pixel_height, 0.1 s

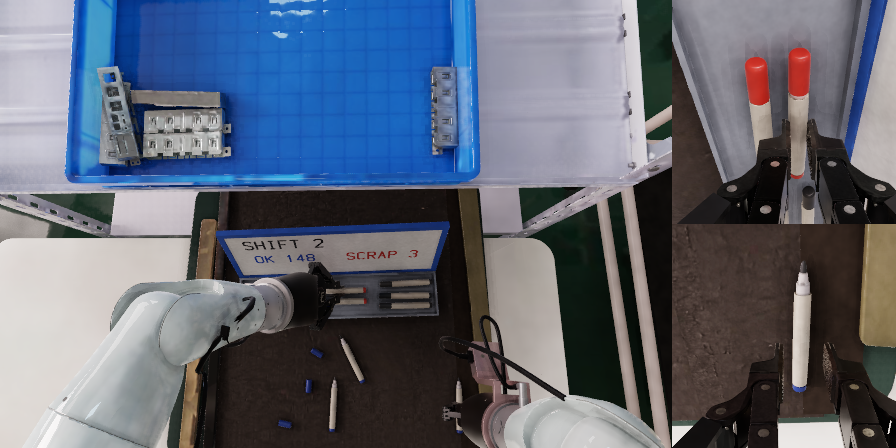R 190 798 -152, -1 100 -9, 100 1 -4, 23. L -32 796 53, 35 93 13, 0 -13 99, 10. Camera 871, -4 97 22, 100 5 0

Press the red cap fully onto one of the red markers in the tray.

R464408073500500500501 L339291076500500500490
